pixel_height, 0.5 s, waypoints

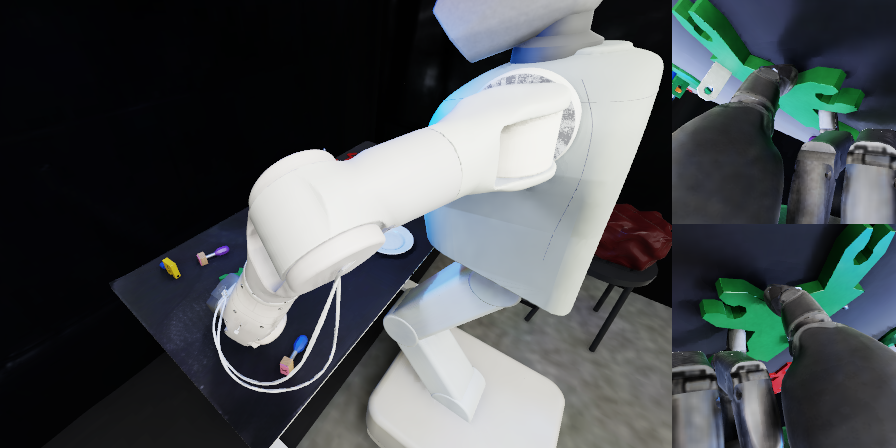R 333 609 1062, -25 97 -6, 25 0 -97, 31, tips -48 -74 201, -46 -116 202, -26 -75 100, -5 -78 93, 13 -85 83. L -212 613 499, 12 86 49, -97 -1 24, 32, tips -44 76 196, -44 117 198, -25 77 99, -4 79 94, 15 84 84. Camera 622, 0 62 79, 100 0 0

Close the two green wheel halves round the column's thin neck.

R422179014500500500469i500500500m500500500l500500500 L249287036500500500468t500499500i500500500
